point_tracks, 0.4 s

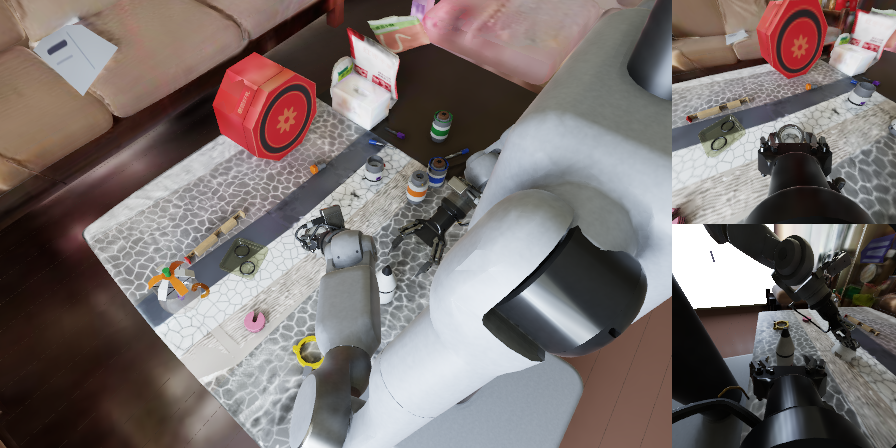R 155 99 1041, -66 75 12, -64 -63 44, 81. L -52 22 1134, -28 -13 95, 92 -32 22, 64. Camera 992, 0 -58 -82
0: (435.3, 228.1, 1.027)
1: (416.3, 280.1, 1.019)
2: (386.4, 251.6, 1.063)
10: (327.9, 240.1, 1.020)
11: (330.9, 227.3, 1.143)
12: (300.8, 237.7, 1.125)

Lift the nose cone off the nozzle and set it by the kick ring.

0: (422.9, 241.8, 1.033)
1: (403.9, 293.5, 1.025)
2: (374.9, 264.8, 1.069)
10: (331.0, 245.0, 0.987)
11: (337.8, 229.8, 1.114)
12: (298.2, 243.7, 1.089)
